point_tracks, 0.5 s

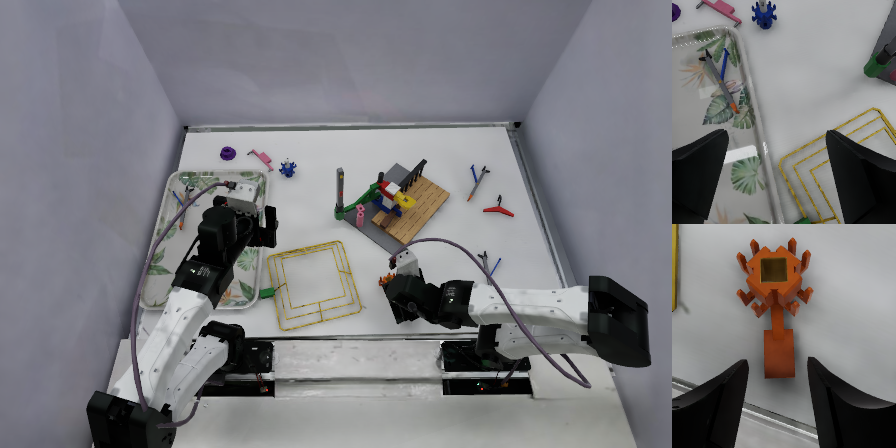R 167 198 942, -26 -5 97, 90 -38 22, 49. L -184 -13 882, 22 -58 79, 97 20 -12, 82. Camera 959, 0 -50 -87
0: (425.5, 316.1, 0.827)
1: (390.4, 308.5, 0.935)
2: (414.1, 296.8, 0.950)
10: (236.0, 251.0, 0.788)
11: (278.3, 222.9, 0.876)
12: (237.4, 214.2, 0.888)

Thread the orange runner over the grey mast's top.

0: (422.7, 316.2, 0.849)
1: (389.0, 309.7, 0.957)
2: (411.8, 298.0, 0.973)
10: (236.8, 251.2, 0.789)
11: (279.4, 223.6, 0.877)
12: (238.1, 214.7, 0.890)
